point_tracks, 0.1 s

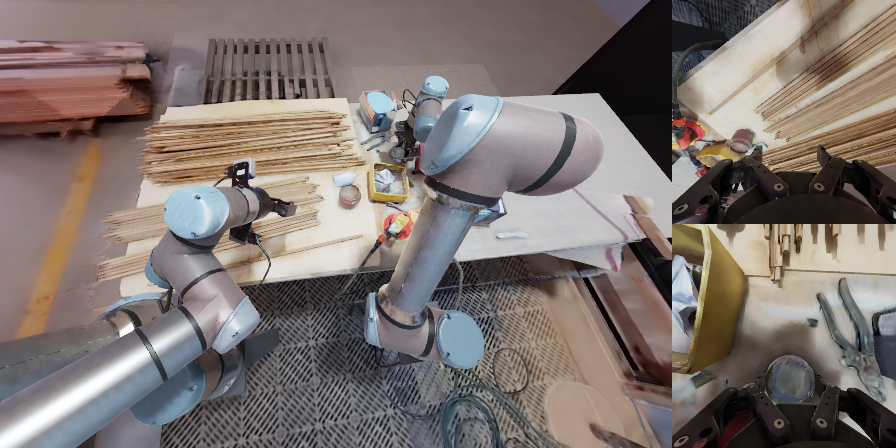R 282 -301 947, -6 37 93, -17 -92 36, 76. L -168 -69 620, 14 -18 97, -94 -35 7, 87. Camera 751, 6 -38 -92
0: (411.7, 133.6, 0.835)
1: (404.3, 163.6, 0.929)
2: (398.2, 145.8, 0.964)
10: (255.6, 203.1, 0.503)
11: (259.7, 193.2, 0.624)
12: (294.1, 205.9, 0.616)

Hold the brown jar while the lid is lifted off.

0: (411.4, 134.1, 0.838)
1: (404.4, 165.3, 0.929)
2: (397.6, 145.4, 0.969)
10: (254.8, 202.5, 0.500)
11: (258.9, 192.6, 0.621)
12: (293.7, 205.6, 0.613)
